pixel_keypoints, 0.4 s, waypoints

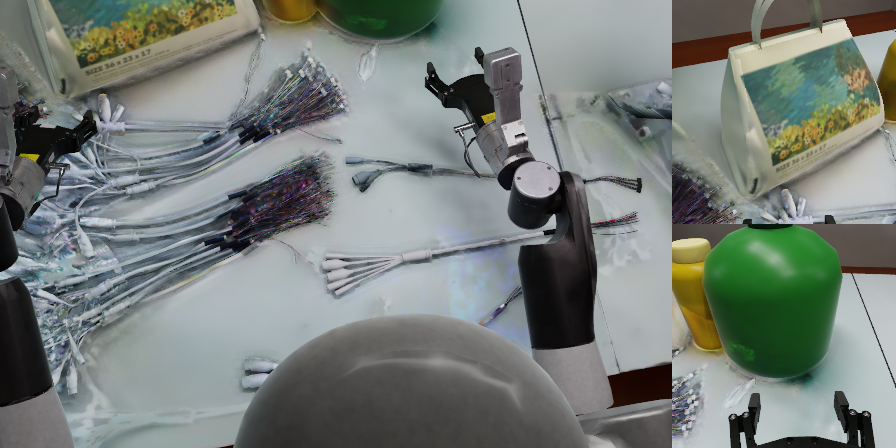R 182 -239 1046, -30 -80 51, 95 -31 7, 69. L -392 -151 988, 4 -64 77, 100 8 2, 69. Camera 1088, 0 -25 -97

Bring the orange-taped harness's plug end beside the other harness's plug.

R656353490590294498643259498
